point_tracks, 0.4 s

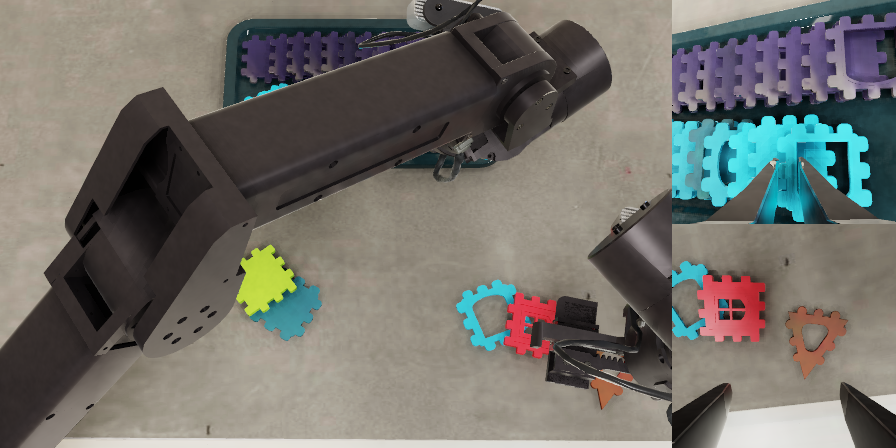R 214 110 636, -6 26 96, 98 20 1, 64. L 63 -102 763, -27 -16 95, 95 12 29, 12. Camera 701, 0 -37 -93
0: (688.5, 350.0, 0.520)
1: (561.1, 357.0, 0.636)
2: (668.7, 378.7, 0.636)
10: (458.6, 118.8, 0.649)
11: (420.4, 116.1, 0.767)
12: (388.7, 110.7, 0.758)

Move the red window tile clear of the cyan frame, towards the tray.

0: (688.5, 350.4, 0.520)
1: (561.0, 357.4, 0.636)
2: (668.8, 379.1, 0.636)
10: (456.9, 116.0, 0.647)
11: (422.2, 113.3, 0.767)
12: (379.7, 105.6, 0.753)
